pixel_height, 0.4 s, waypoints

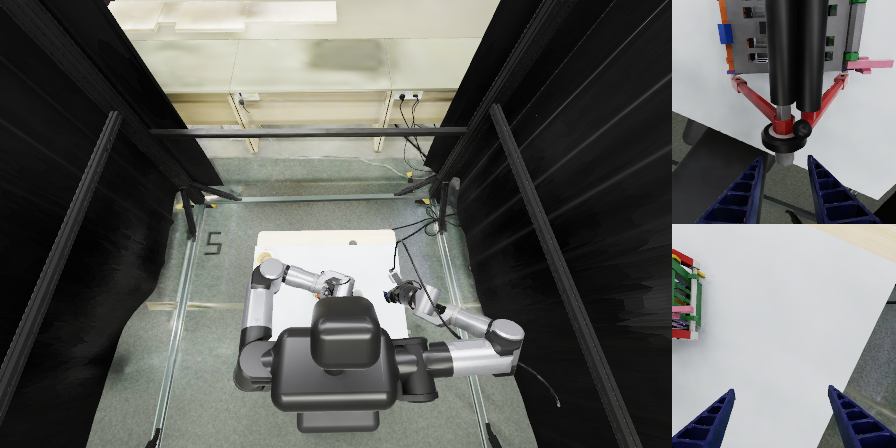R 263 1250 250, -29 86 42, 85 4 52, 75. L 35 1246 164, -1 100 0, 85 1 53, 37. Camera 1440, 1 91 42, 100 -1 0

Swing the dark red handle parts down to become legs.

R391288191500500500501 L342307179500500500499
